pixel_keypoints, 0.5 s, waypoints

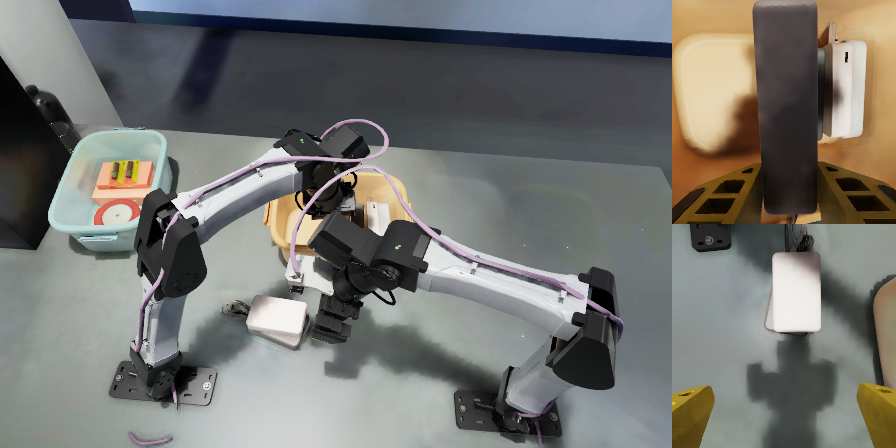R -21 141 722, -45 46 77, 15 -81 57, 93. L 0 -25 865, 18 31 93, 98 -10 -16, 31. Camera 863, 3 -57 -82

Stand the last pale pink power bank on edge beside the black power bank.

R522603511489682515498599510 L483466542498495540489496534
